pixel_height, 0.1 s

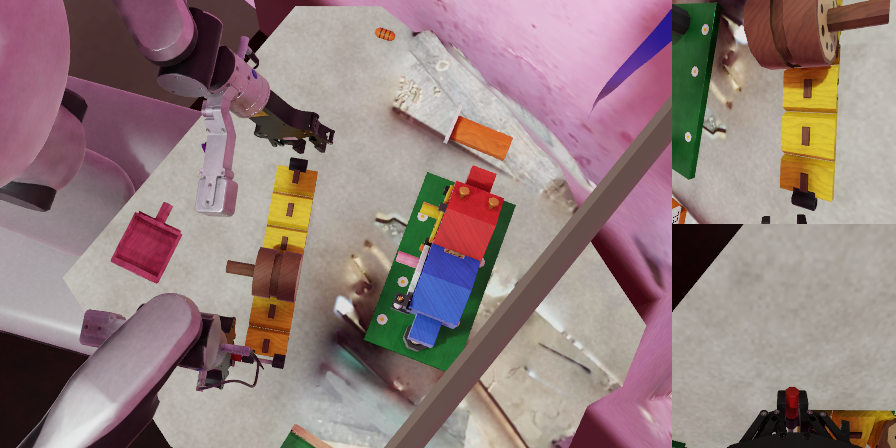R -138 1330 68, 10 99 -1, 17 0 99, 11. L -36 1315 343, 49 85 -19, -86 51 9, 26. Camera 1343, 0 98 18, 100 0 0

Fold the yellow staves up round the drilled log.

R227355014500500500489 L308145024500500500501
